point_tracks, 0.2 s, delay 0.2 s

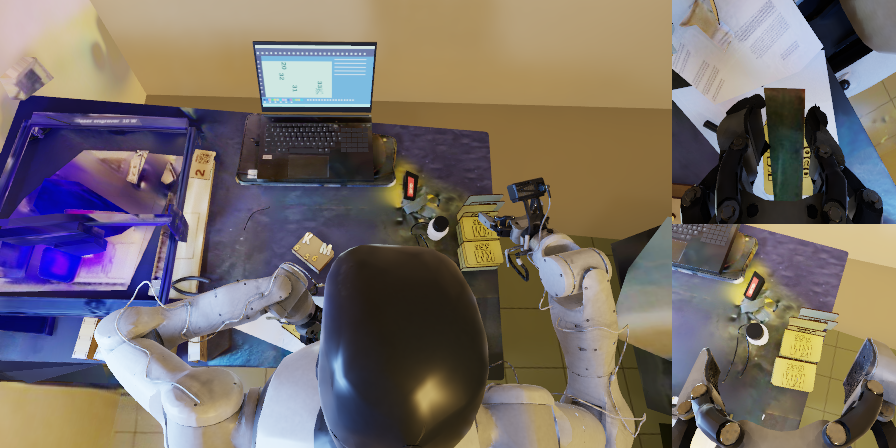R 390 -36 998, -22 -52 83, 97 -22 11, 120. L -26 291 1104, 37 60 71, -57 75 -34, 35. Camera 1195, 1 -38 -93
0: (534.8, 236.5, 0.899)
1: (475.8, 215.0, 0.990)
2: (531.5, 201.8, 1.006)
10: (306.0, 316.3, 1.019)
11: (319.5, 346.3, 1.095)
12: (331.8, 328.3, 1.113)

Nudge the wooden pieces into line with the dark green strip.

10: (303.4, 277.9, 1.010)
11: (313.5, 298.6, 1.109)
12: (317.7, 292.1, 1.115)
